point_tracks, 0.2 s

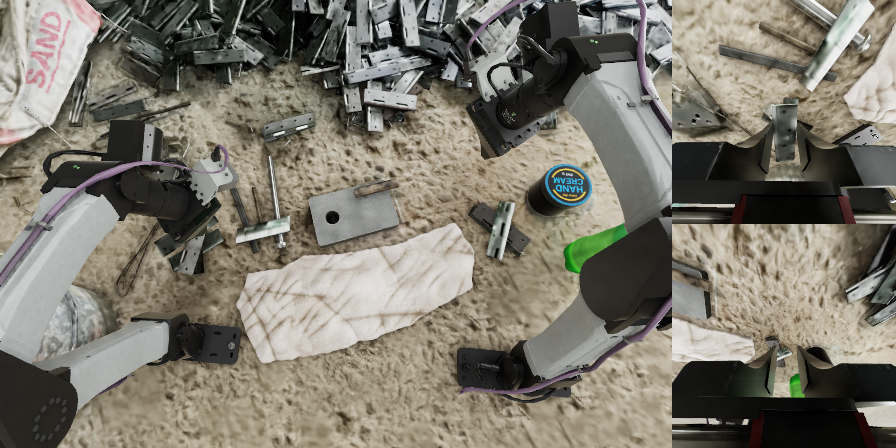R 290 -143 640, -12 6 99, 82 -56 13, 31. L -269 -4 670, 29 10 95, 58 77 -25, 36. Camera 716, -4 -28 -96
0: (537.7, 124.8, 0.521)
1: (481.7, 154.1, 0.637)
2: (502.8, 139.5, 0.644)
10: (147.6, 214.3, 0.556)
11: (204.4, 233.5, 0.663)
12: (190.5, 211.0, 0.678)

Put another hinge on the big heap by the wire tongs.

0: (537.7, 124.8, 0.521)
1: (481.8, 154.2, 0.637)
2: (502.7, 139.7, 0.644)
10: (147.1, 224.0, 0.580)
11: (196.1, 233.6, 0.693)
12: (191.3, 225.7, 0.698)
